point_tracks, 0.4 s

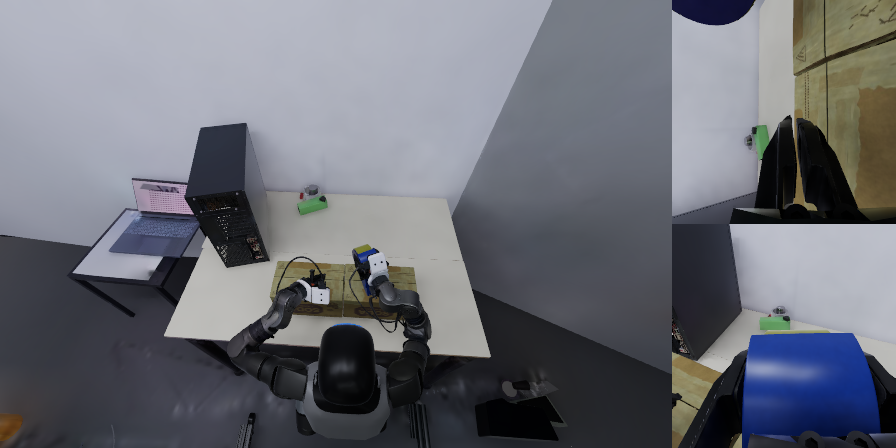R 93 97 882, -32 -65 69, 94 -29 17, 58. L -45 179 927, 58 -25 78, -2 95 31, 4. Camera 1055, -1 -64 -77
0: (381.3, 283.9, 0.799)
1: (353.7, 257.8, 0.875)
2: (376.2, 250.3, 0.889)
10: (298.4, 292.5, 0.833)
11: (322.6, 280.0, 0.931)
12: (322.7, 273.8, 0.923)

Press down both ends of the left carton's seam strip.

0: (383.0, 286.3, 0.798)
1: (361.0, 258.2, 0.880)
2: (375.6, 254.1, 0.887)
10: (307.3, 284.2, 0.856)
11: (331.9, 279.9, 0.949)
12: (328.7, 274.2, 0.957)
